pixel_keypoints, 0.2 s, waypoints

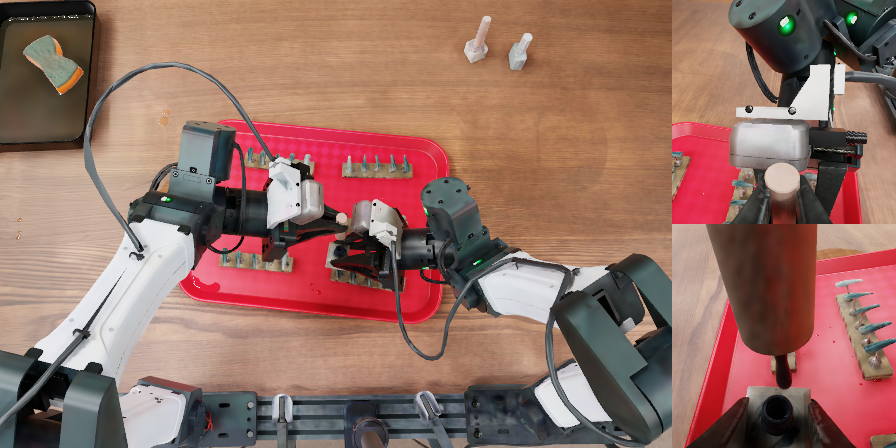R 11 42 833, -91 5 40, 15 -88 45, 27. L -1 -2 741, 94 9 33, 3 93 -37, 13. Camera 891, 0 -29 -96

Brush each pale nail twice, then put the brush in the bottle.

R589540500506554508509535493 L407490514499516517499495511
